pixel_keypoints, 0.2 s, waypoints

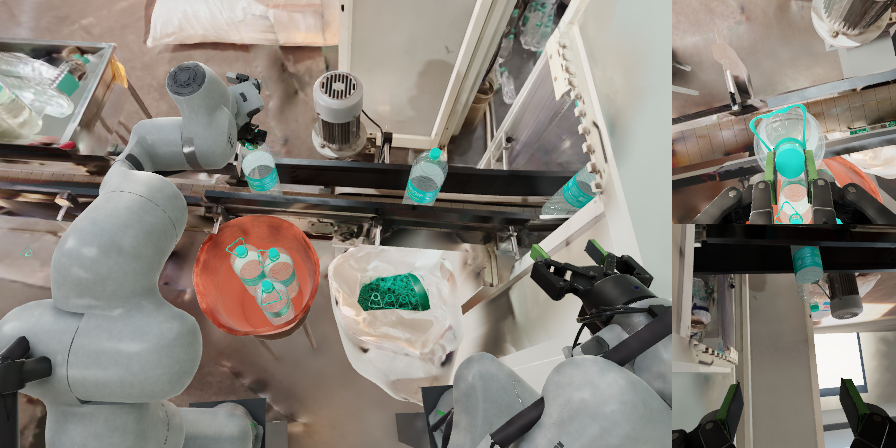R 368 39 628, -9 -50 86, -100 7 -6, 87. L -221 -211 980, 9 9 99, 96 24 -11, 27. Camera 1115, 0 -45 -89

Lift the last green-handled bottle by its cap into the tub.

L393339460415365467407362464
